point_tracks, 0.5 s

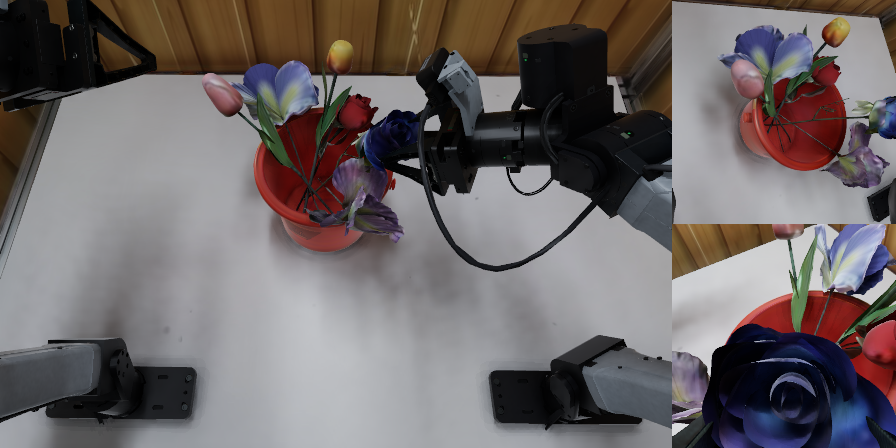R 75 -93 557, -84 -4 54, 39 -75 54, 55. L -214 -144 443, 54 -13 83, 84 0 -54, 98. Camera 719, 0 -44 -90
0: (505.3, 139.4, 0.492)
1: (389.7, 167.0, 0.537)
2: (409.7, 124.9, 0.577)
10: (-48.1, 47.0, 0.343)
11: (146.8, 58.1, 0.411)
12: (73.4, 80.3, 0.475)

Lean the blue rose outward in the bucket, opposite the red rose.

0: (477.0, 121.3, 0.417)
1: (369.9, 138.2, 0.500)
2: (385.1, 113.3, 0.511)
10: (-48.2, 47.1, 0.343)
11: (146.7, 58.1, 0.411)
12: (73.5, 80.3, 0.475)
